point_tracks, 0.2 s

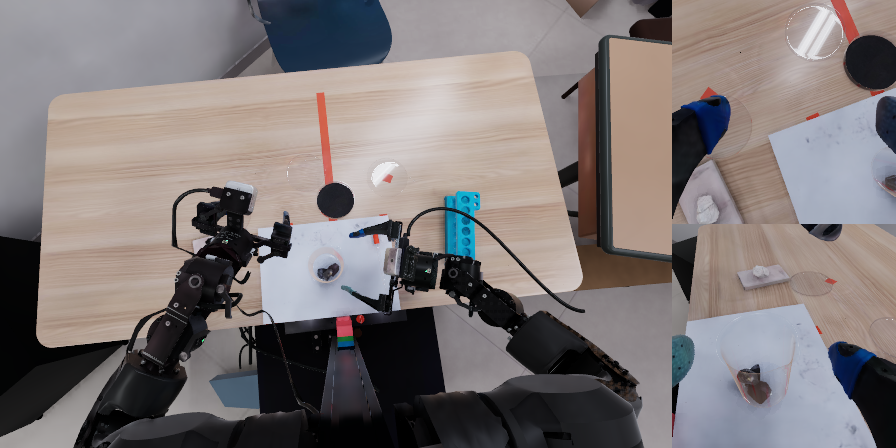R 29 69 617, -96 -11 24, 16 -97 20, 91. L -139 -24 606, 19 -53 82, 97 26 -5, 91. Camera 752, 0 -19 -98
0: (418.4, 270.6, 0.588)
1: (346.9, 291.6, 0.606)
2: (356.0, 232.0, 0.628)
10: (229.2, 250.4, 0.508)
11: (288.5, 218.5, 0.603)
12: (229.9, 202.9, 0.609)

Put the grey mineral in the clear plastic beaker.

0: (435.4, 285.1, 0.551)
1: (357.1, 294.4, 0.583)
2: (376.7, 234.4, 0.604)
10: (229.2, 250.4, 0.507)
11: (288.7, 218.6, 0.603)
12: (229.8, 202.9, 0.609)
